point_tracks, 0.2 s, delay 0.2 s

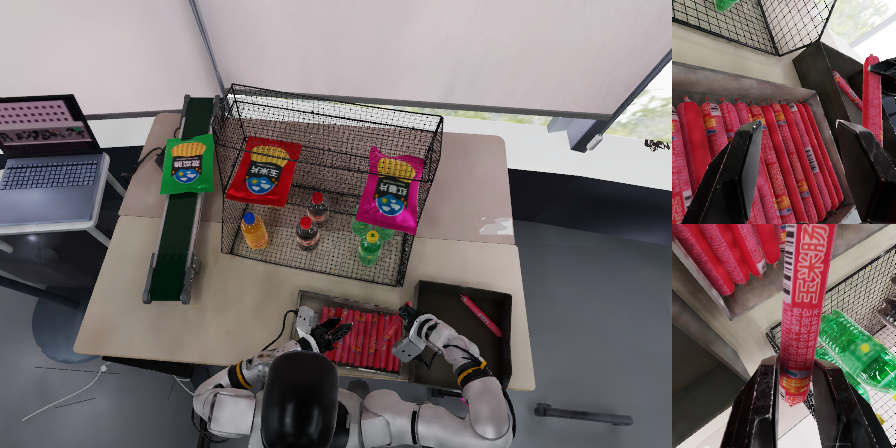R 168 216 1004, -29 -16 94, -74 -59 -33, 16. L 17 246 1014, 77 -37 52, 58 7 -81, 42. Camera 1113, 1 -44 -90
0: (429.3, 332.2, 0.891)
1: (409.6, 315.7, 1.010)
2: (399.5, 308.1, 0.998)
10: (303.8, 348.8, 0.952)
11: (350.6, 326.5, 0.989)
12: (335.8, 320.0, 1.039)

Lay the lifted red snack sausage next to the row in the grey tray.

0: (414.8, 328.4, 0.901)
1: (390.4, 307.9, 1.013)
2: (384.4, 305.4, 1.004)
10: (309.7, 350.6, 0.960)
11: (357.4, 328.7, 0.983)
12: (344.1, 321.1, 1.037)
